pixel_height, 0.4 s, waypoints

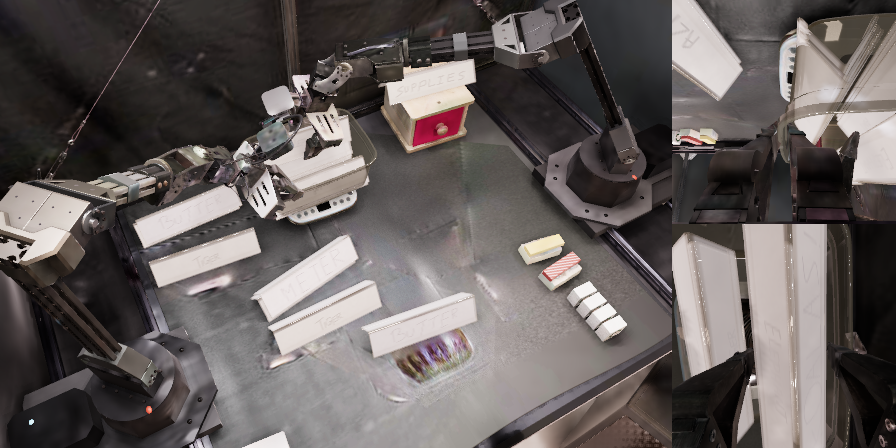R -70 811 751, -41 91 2, -42 -20 89, 62. L -73 809 627, 66 70 28, -40 1 92, 3. Camera 928, 0 82 57, 100 0 0

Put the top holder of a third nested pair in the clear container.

R303151087499501497460 L297192118500500500497
